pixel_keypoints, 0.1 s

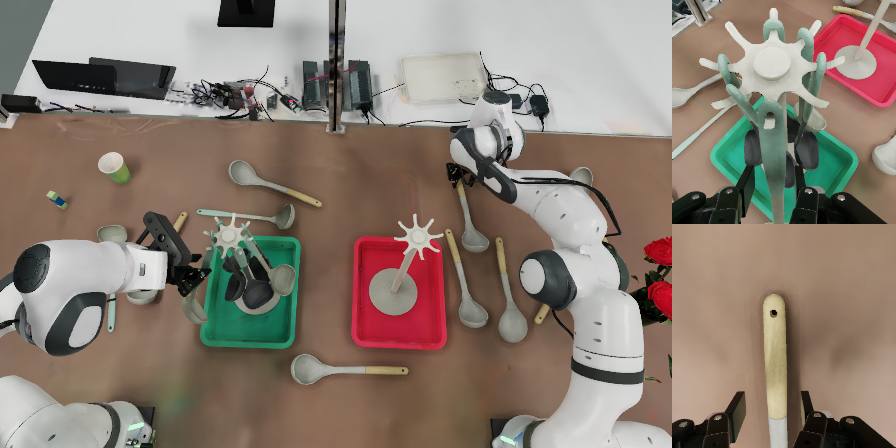R 403 -129 1401, 0 54 84, 99 -9 5, 50. L -291 89 945, 40 7 91, 60 73 -33, 37. Camera 1267, 2 -42 -91

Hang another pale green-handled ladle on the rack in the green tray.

R635402500616441500635438500 L315563488364575493351549490
